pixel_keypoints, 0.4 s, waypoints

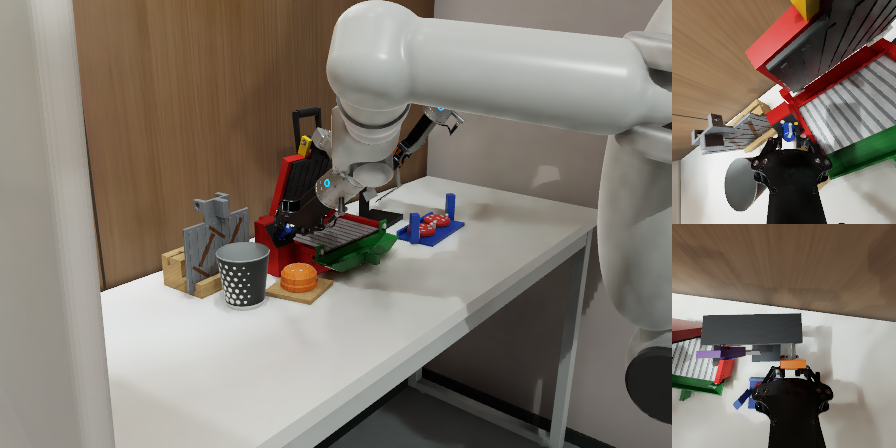R 136 -137 1423, -49 67 55, 52 -28 81, 16. L -89 10 1148, -57 44 69, 82 31 48, 22. Camera 467, 0 -95 -32

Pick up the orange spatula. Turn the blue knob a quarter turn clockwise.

R622356475584414483587411474 L488460500454514492446502508
